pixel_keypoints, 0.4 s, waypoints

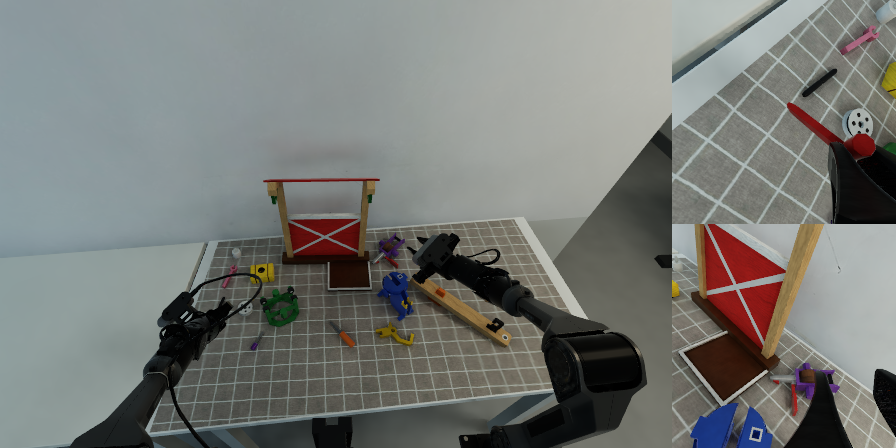R 206 56 877, -47 -36 80, 69 -72 8, 29. L -303 245 857, -9 12 99, 69 -71 15, 12. Camera 889, 0 -67 -75

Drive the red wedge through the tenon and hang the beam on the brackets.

R594582481542577427547556449 L395641506424637494421648496
